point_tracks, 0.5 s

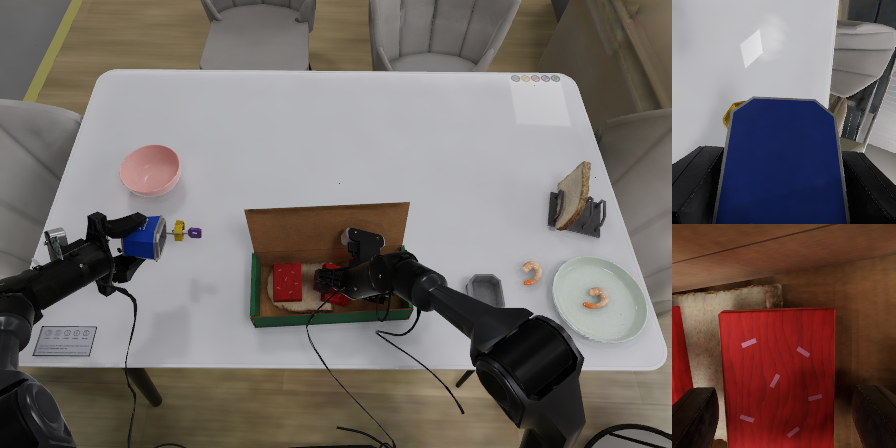R 6 127 917, -39 25 89, 91 24 33, 67. L -343 23 813, 47 -41 78, 15 -84 -53, 53. Camera 896, 1 -49 -87
0: (366.5, 280.2, 0.810)
1: (318.7, 284.4, 0.902)
2: (359.0, 293.0, 0.931)
10: (75.9, 271.0, 0.719)
11: (137.1, 219.7, 0.794)
12: (140.1, 254.5, 0.832)

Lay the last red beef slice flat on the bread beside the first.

0: (365.1, 279.8, 0.811)
1: (317.2, 284.5, 0.902)
2: (357.7, 292.4, 0.932)
10: (76.0, 271.0, 0.719)
11: (137.3, 221.5, 0.795)
12: (140.0, 252.9, 0.830)
